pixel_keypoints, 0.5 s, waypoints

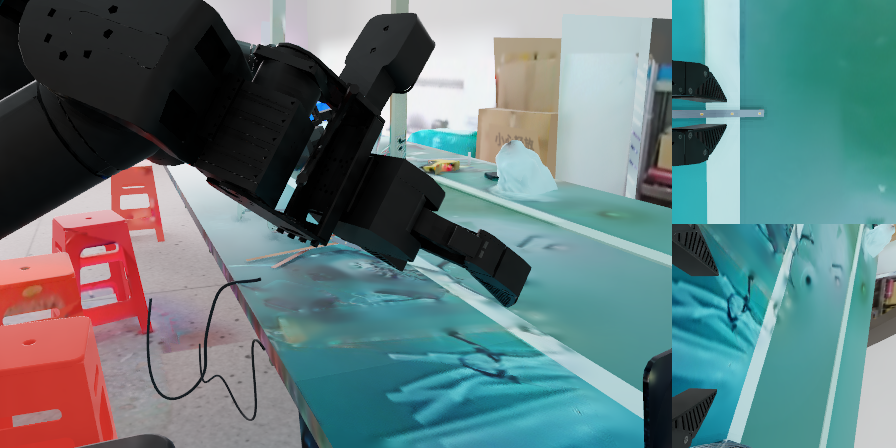R 114 51 530, 59 44 68, 67 20 -71, 108. L -8 -61 1417, 33 90 29, 34 17 -92, 24. Camera 340, 0 -97 -26

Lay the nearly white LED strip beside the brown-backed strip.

L480357492500429495495427490
